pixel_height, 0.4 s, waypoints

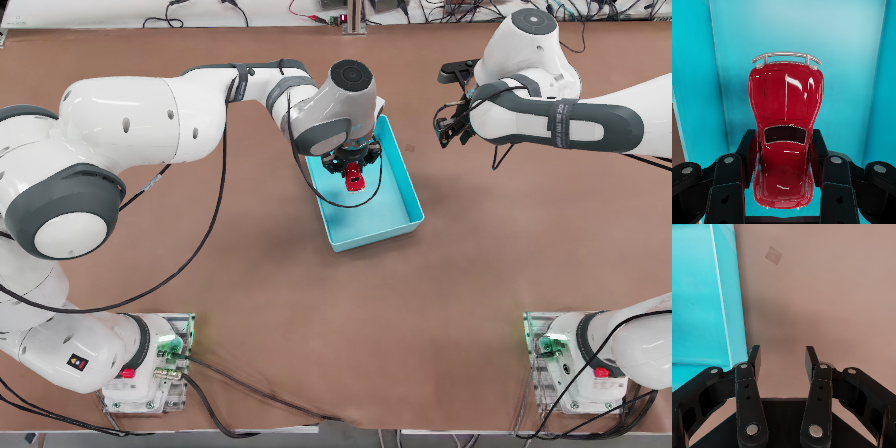R 259 838 495, -10 99 -3, 96 11 25, 46. L 18 888 446, 2 100 1, 97 -2 26, 40. Camera 1036, -2 94 33, 100 2 0

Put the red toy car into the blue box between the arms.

R454142198500500500499 L358180074499498503460
